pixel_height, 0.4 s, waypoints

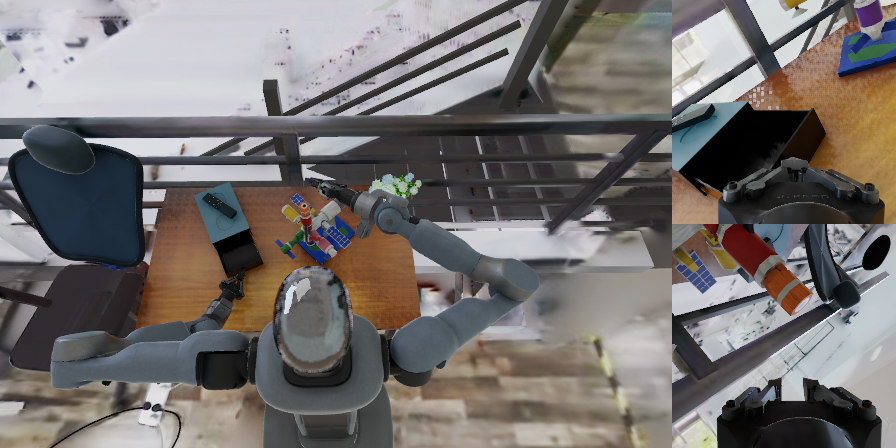R -79 992 696, -79 21 58, -55 -67 -51, 22. L -338 1338 537, 22 42 88, 79 45 -42, 0. Camera 1370, 0 88 48, 100 0 0

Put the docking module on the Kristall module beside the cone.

R311180378500500500501 L241265032500500500500
